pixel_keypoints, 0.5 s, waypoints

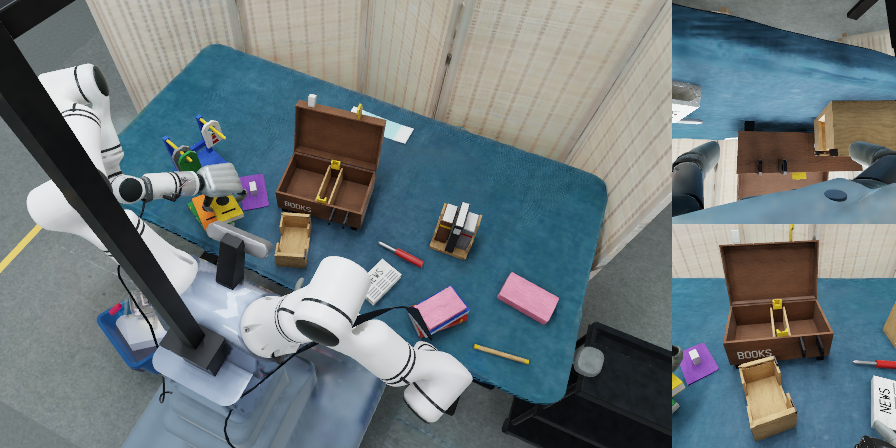R -29 143 1196, 7 -47 88, -100 -8 4, 97, tips -5 68 144, -12 154 151, -15 87 76, -34 78 72, -51 80 66. L -292 -53 1276, -8 59 80, 86 -37 36, 63, tips 5 81 136, 19 137 151, 21 87 84, 37 78 73, 54 80 67. Camera 1155, 1 -53 -85

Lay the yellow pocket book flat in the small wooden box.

R483633500513590500462584500t500501500i500500500r500500500 L444457471458503458444503483i500500500
